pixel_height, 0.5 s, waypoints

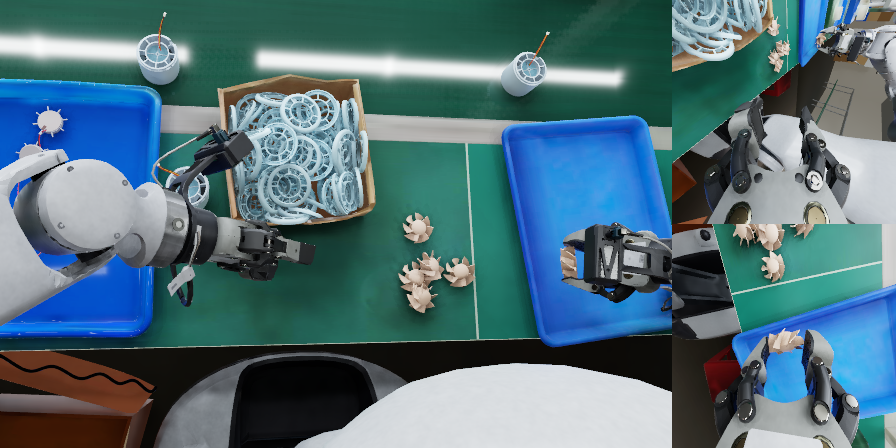R 477 773 114, -54 84 8, 14 0 99, 45. L 76 689 102, 84 54 -5, 54 -84 -3, 47. Camera 863, 18 96 20, 98 -19 0

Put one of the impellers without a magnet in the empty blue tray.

R577266056500500496455 L290255174500500500499
